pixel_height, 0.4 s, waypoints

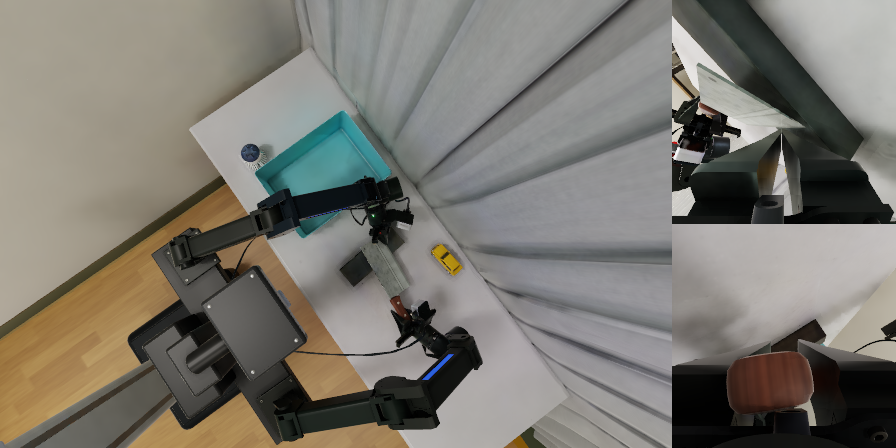R 185 963 -184, -65 57 50, -76 -50 -42, 22. L 153 958 28, 33 62 -71, 28 65 70, 0. Camera 1003, 0 100 9, 100 0 0

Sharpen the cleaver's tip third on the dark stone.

R399309044501501497492 L384242043504500499500
